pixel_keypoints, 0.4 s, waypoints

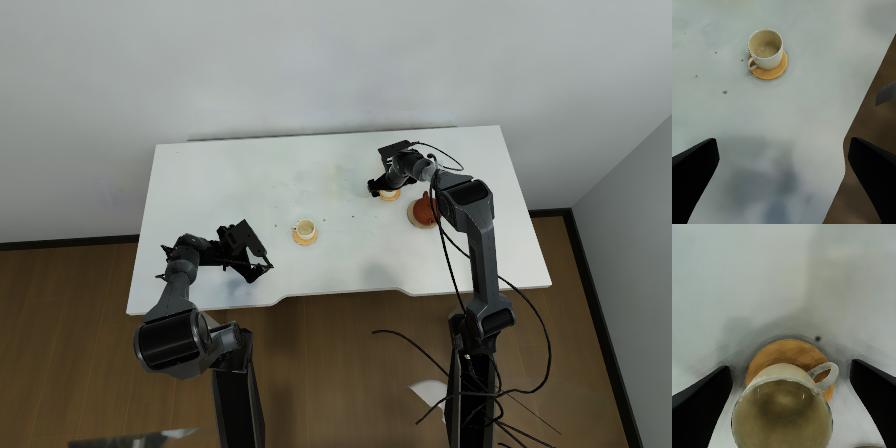R 167 -118 1247, -9 22 97, 93 -33 16, 99. L -208 75 1015, 47 7 88, 57 74 -36, 100. Camera 1072, -1 -46 -89

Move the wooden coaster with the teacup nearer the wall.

R561428502538455503566440500 L387543500432570500409518500
